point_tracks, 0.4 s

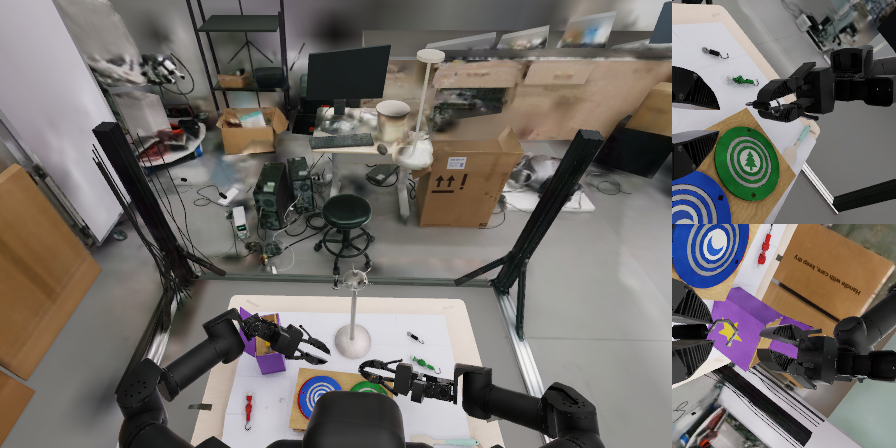R 87 441 1053, -94 -11 32, 17 -97 18, 13. L -34 404 1056, 86 47 21, -43 88 -19, 18. Camera 1256, -1 -71 -71
0: (403.9, 378.3, 1.014)
1: (363.6, 374.0, 1.050)
2: (365.3, 362.9, 1.055)
10: (290.1, 340.2, 1.031)
11: (322.0, 361.8, 1.052)
12: (327.5, 349.9, 1.060)

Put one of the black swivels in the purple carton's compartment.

0: (375.7, 381.5, 1.020)
1: (337.2, 367.0, 1.029)
2: (339.9, 360.6, 1.033)
10: (290.5, 340.1, 1.031)
11: (322.4, 361.8, 1.052)
12: (328.0, 349.7, 1.060)
